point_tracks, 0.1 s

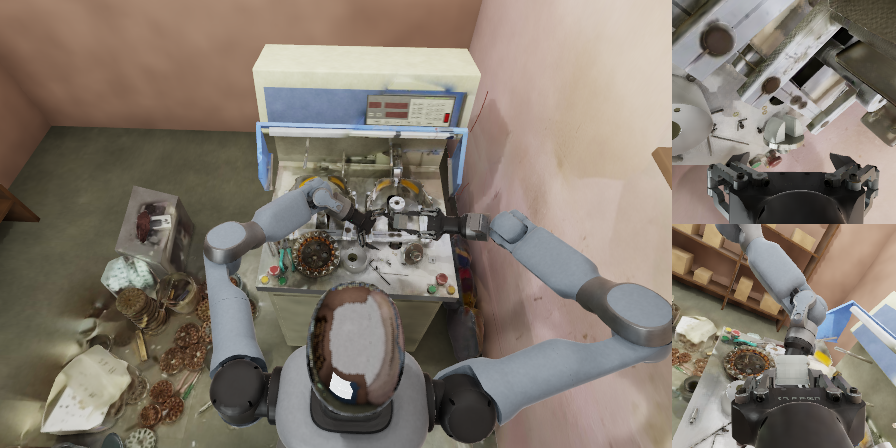R 196 -6 1125, -86 -6 50, 13 -99 10, 42. L 180 45 1287, 81 47 36, 52 -85 -6, 103. Camera 1193, -1 -56 -83
0: (442.9, 224.7, 1.065)
1: (400.9, 232.5, 1.122)
2: (403.4, 211.8, 1.128)
10: (361.4, 220.7, 1.244)
11: (398.8, 221.8, 1.283)
12: (379.6, 252.8, 1.291)

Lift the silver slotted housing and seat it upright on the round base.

0: (442.8, 224.7, 1.065)
1: (401.7, 225.4, 1.124)
2: (402.5, 218.8, 1.126)
10: (365.3, 222.3, 1.246)
11: (402.6, 224.6, 1.285)
12: (382.4, 254.8, 1.293)
